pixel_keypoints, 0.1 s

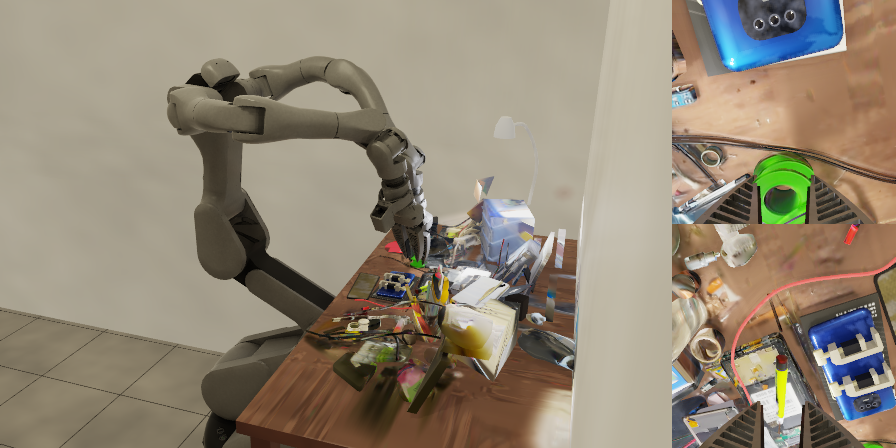R 204 80 1724, 26 77 58, -73 -24 64, 26. L 252 104 2006, 15 83 54, -83 -19 52, 33. Camera 815, 0 -94 -34

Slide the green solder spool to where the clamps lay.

R567492500584549498568540501 L578499499575546496586549501
